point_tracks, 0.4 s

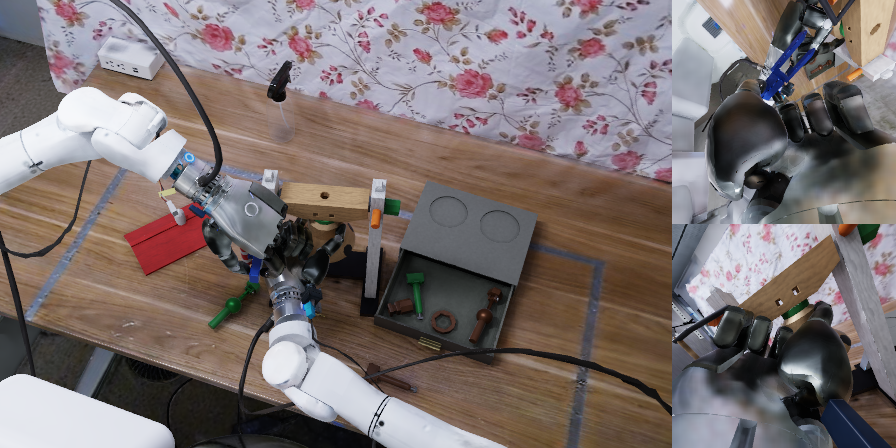R -17 -7 1294, 63 -73 28, 74 44 -51, 59, tips -4 -138 242, -5 -213 242, 9 -149 145, 31 -152 138, 49 -153 126. L -122 74 1132, 1 61 79, 100 5 -5, 11, tips -29 161 222, -29 183 220, -17 159 128, 3 162 122, 21 171 111. Camera 1311, 0 -56 -83
0: (280.7, 271.8, 1.261)
1: (309.3, 210.1, 1.315)
2: (342.9, 230.2, 1.274)
3: (-0.004, -0.138, 0.242)
4: (-0.005, -0.213, 0.242)
5: (0.009, -0.149, 0.145)
6: (0.031, -0.152, 0.138)
7: (0.049, -0.153, 0.126)
10: (247.0, 223.9, 1.037)
11: (265.4, 273.4, 1.131)
12: (244.9, 272.2, 1.133)
13: (-0.029, 0.161, 0.222)
14: (-0.029, 0.183, 0.220)
15: (-0.017, 0.159, 0.128)
16: (0.003, 0.162, 0.122)
17: (0.021, 0.171, 0.111)

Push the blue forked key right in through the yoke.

0: (280.7, 271.9, 1.261)
1: (312.1, 211.9, 1.311)
2: (339.8, 228.5, 1.278)
3: (-0.004, -0.137, 0.242)
4: (-0.005, -0.212, 0.242)
10: (309.8, 216.4, 1.074)
11: (319.7, 260.6, 1.173)
12: (305.7, 259.5, 1.174)
14: (-0.029, 0.182, 0.220)
